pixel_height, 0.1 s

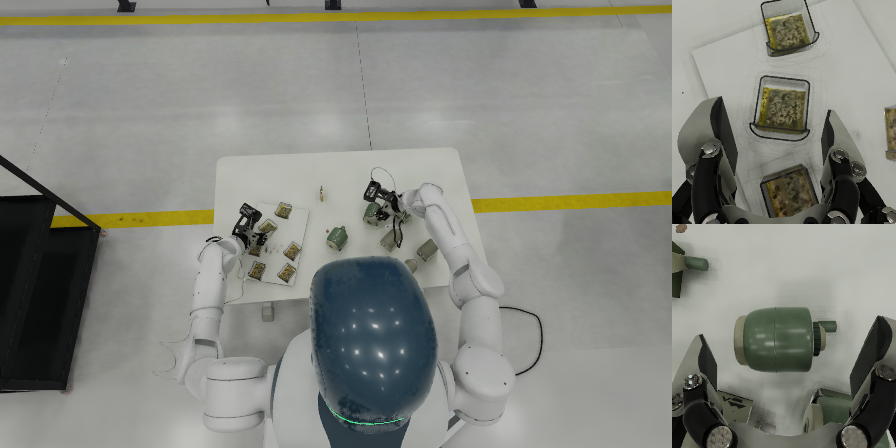R 160 1212 608, -58 77 27, 42 -1 91, 108. L -242 1241 538, 43 59 69, 85 0 -53, 71. Camera 1298, 2 91 41, 100 -2 0

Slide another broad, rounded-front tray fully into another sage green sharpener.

R373212057499500500501 L264230036499500500501
